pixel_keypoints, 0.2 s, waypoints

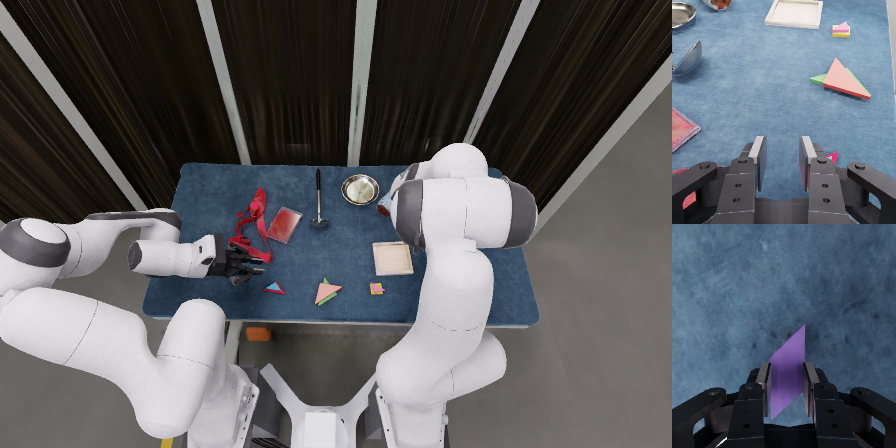R 296 8 1264, -2 53 85, 89 40 -23, 22. L -230 123 1131, 78 14 60, 24 83 -51, 24. Camera 1127, 1 -53 -85

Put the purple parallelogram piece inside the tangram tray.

R578497472568526472573529476 L382558500423571502421555498
